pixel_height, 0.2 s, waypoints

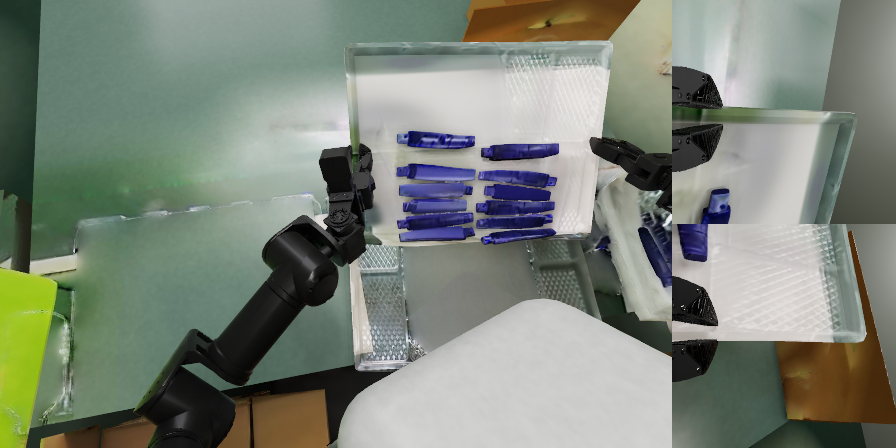R 570 693 460, -26 50 83, 96 21 18, 12. L 43 687 436, 11 36 92, 97 -24 -2, 13. Camera 859, 0 93 36, 100 0 0

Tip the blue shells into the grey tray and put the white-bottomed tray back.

R597143183512496504488 L369154190511507498487
